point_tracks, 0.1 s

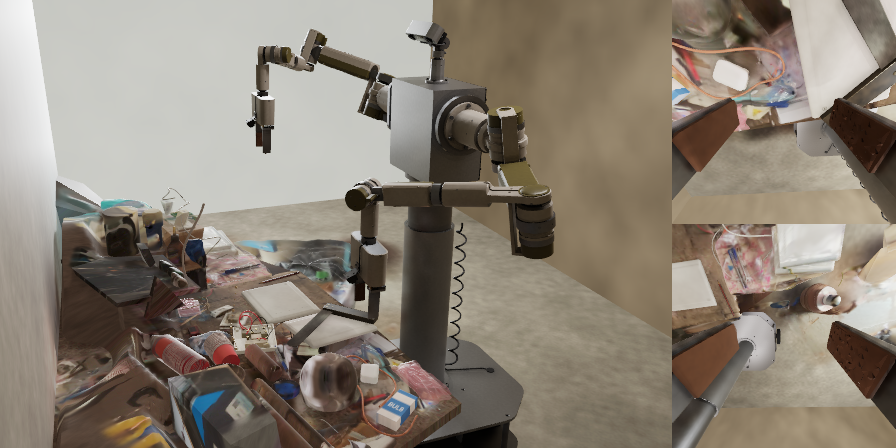R -242 -259 2203, -3 94 34, -35 -33 88, 81. L 75 198 1630, -2 93 36, -31 -35 88, 84. Camera 893, 0 -94 -34
0: (262.9, 109.9, 2.162)
1: (267.1, 149.5, 2.159)
2: (259.5, 142.5, 2.247)
10: (368.0, 259.9, 1.587)
11: (359.1, 295.0, 1.676)
12: (374.0, 314.4, 1.584)

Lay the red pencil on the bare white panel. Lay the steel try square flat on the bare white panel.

0: (265.0, 124.0, 2.146)
1: (269.6, 163.4, 2.149)
2: (261.9, 156.8, 2.226)
10: (364.7, 257.8, 1.604)
11: (358.0, 293.1, 1.691)
12: (368.6, 311.0, 1.605)
